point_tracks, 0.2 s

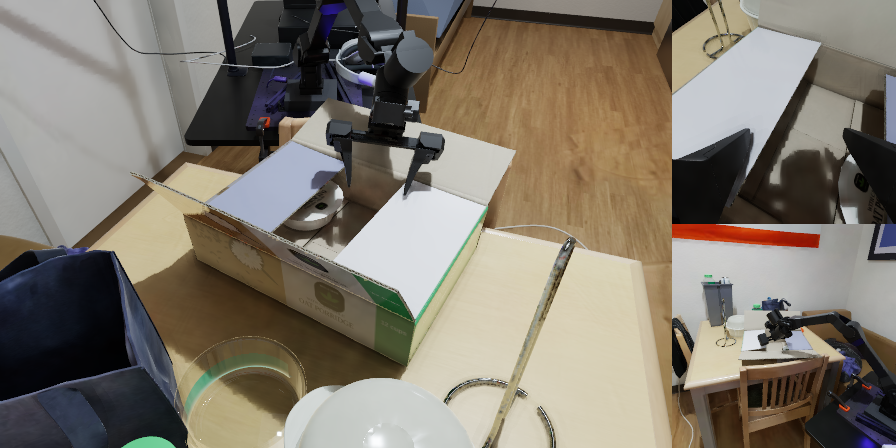R 67 -64 754, -15 97 -17, -99 -15 5, 86. Camera 562, -1 -76 -65
0: (387.9, 113.8, 0.774)
1: (410.8, 188.9, 0.752)
2: (345.0, 179.4, 0.757)

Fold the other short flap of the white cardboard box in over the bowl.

0: (385.0, 122.6, 0.781)
1: (406.9, 197.5, 0.760)
2: (342.0, 187.7, 0.765)
